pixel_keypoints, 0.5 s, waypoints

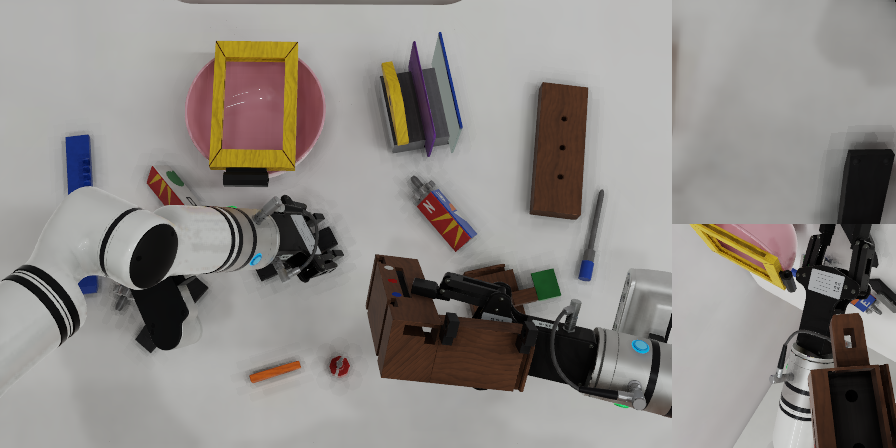R 73 81 743, -97 -21 12, -16 92 35, 52. L -16 16 956, 45 2 89, -45 -86 24, 38. Camera 950, 0 -27 -96

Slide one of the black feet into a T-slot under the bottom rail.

R730694500590620510583669490 L432521509478490507500553508
